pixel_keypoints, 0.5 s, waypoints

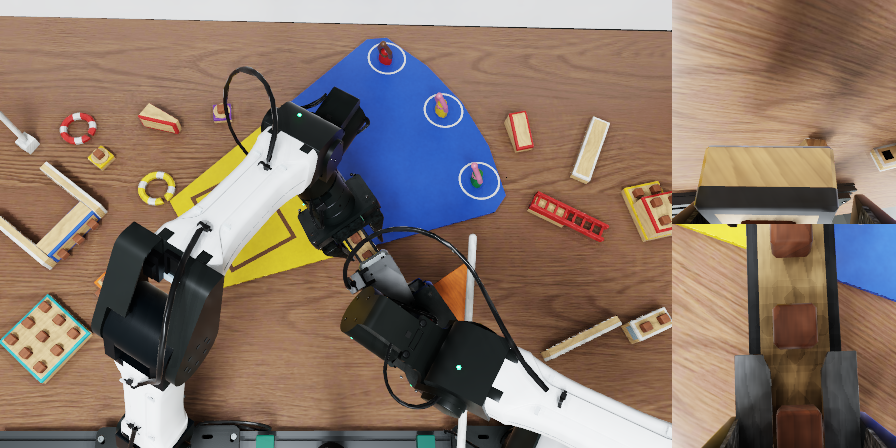R 84 103 782, -9 -26 96, 81 -57 -8, 39. L 39 29 811, 45 57 69, 82 -56 -7, 46. Camera 893, 3 -36 -93

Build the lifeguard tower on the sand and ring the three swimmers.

R585670496550626496580597498 L477442487538498489497541489
